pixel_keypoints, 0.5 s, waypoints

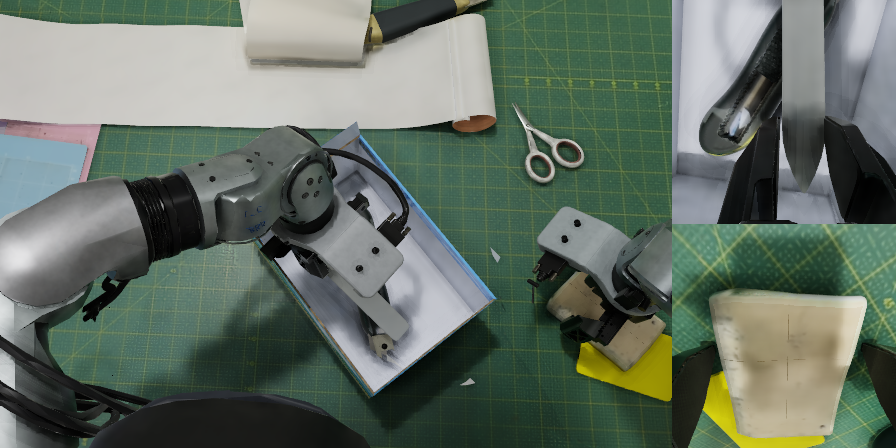R 269 80 687, 0 29 96, 68 -70 21, 81. L -5 36 659, 19 47 86, -68 70 -23, 23. Camera 695, 0 -28 -96

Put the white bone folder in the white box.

R809577500727671499787561501 L463469510480574511500541507
